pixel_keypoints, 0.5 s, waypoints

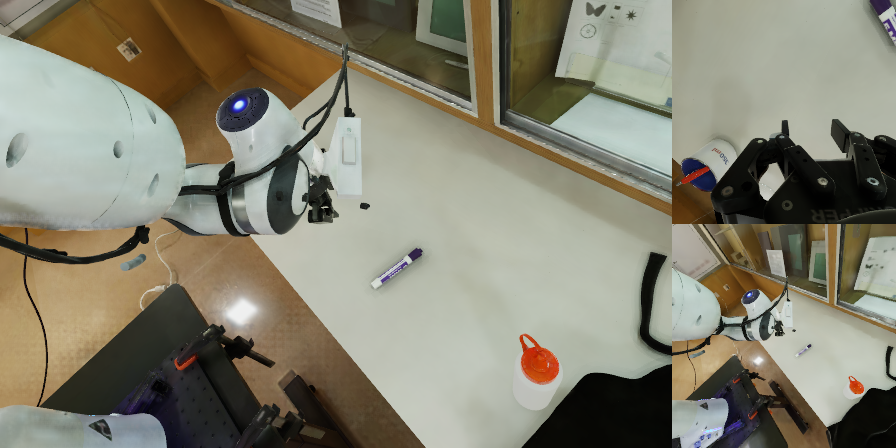R -6 -47 777, 32 26 91, -1 96 -28, 54. Camera 700, -33 -53 -78

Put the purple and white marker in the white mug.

R500524463525528464546575425
